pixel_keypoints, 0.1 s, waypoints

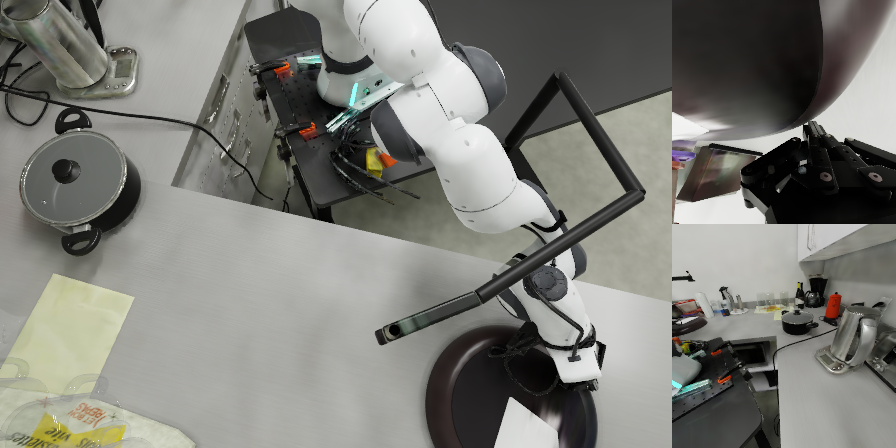R 531 333 891, 52 70 49, 70 -68 23, 0. Camera 1005, 0 -33 -95

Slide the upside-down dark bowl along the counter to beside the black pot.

R731687517742737520747726520
